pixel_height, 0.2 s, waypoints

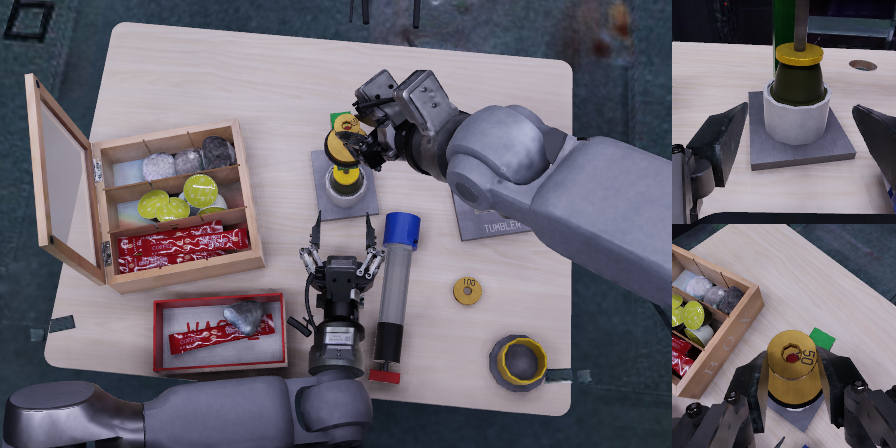R 18 904 402, -47 76 44, 69 0 72, 34. L 12 1091 338, 3 21 98, 100 0 -3, 69. Camera 1165, 0 96 29, 100 0 0

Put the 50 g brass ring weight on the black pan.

R351130250500500500466 L344217074500500500501
